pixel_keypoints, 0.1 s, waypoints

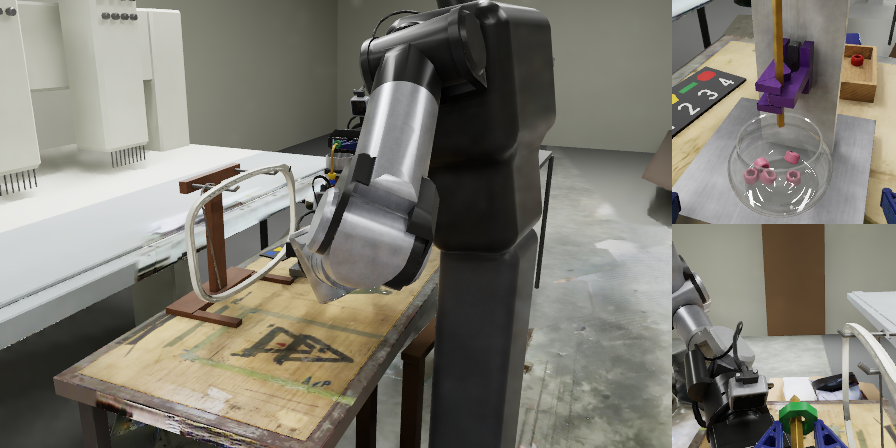R 6 -168 1265, -36 12 -93, -93 -11 35, 16. L -12 44 1209, 4 -9 99, 100 1 -4, 95. Camera 497, 0 -95 -30

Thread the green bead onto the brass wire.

R521371495509381497496380495 L491545500523533500464532500
